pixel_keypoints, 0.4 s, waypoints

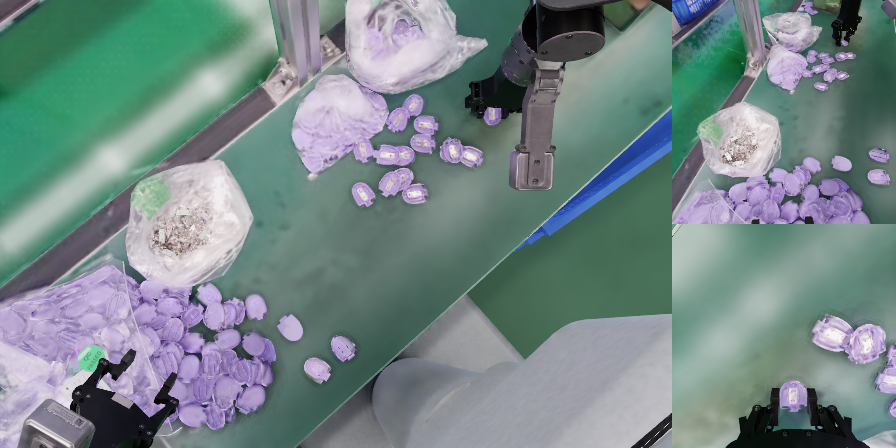R 213 -154 793, -1 18 98, -100 -1 -1, 25. L -201 161 618, 32 -54 78, 88 48 -2, 44. Camera 760, 1 -19 -98

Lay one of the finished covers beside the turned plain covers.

R685274501671331501645331501 L165908503270797463209762466
